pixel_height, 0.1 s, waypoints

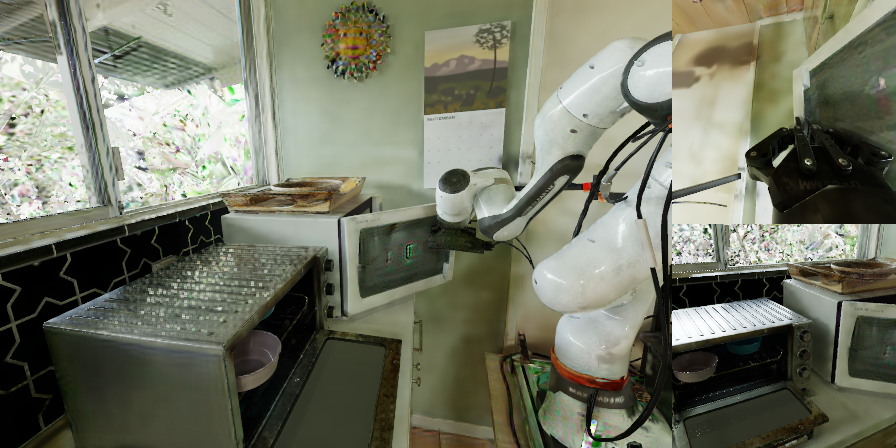R 369 297 978, 28 64 71, -92 -3 39, 10. Camera 476, -1 22 97, 100 4 0

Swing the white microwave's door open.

R465244179499510497490
